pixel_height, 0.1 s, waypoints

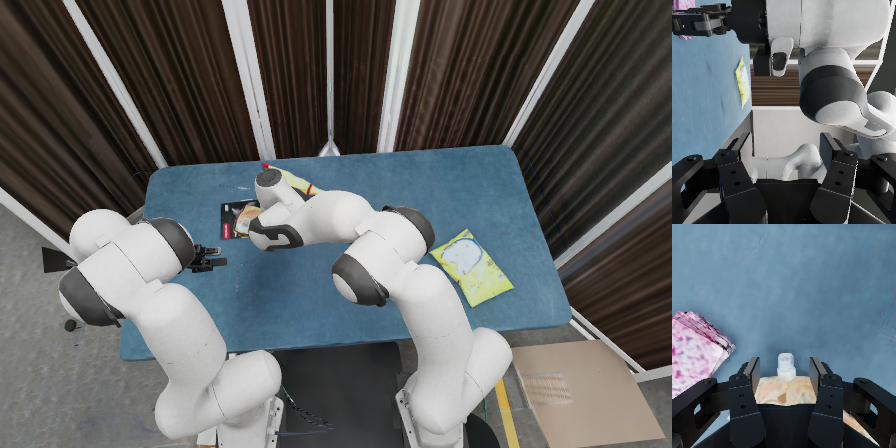R -167 1213 612, 1 100 -2, -89 0 -46, 45. L -315 1032 458, 100 -1 9, -1 -100 0, 60. Camera 1262, 0 88 48, 100 0 0

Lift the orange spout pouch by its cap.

R283237034502500501499 L219257229501501500499
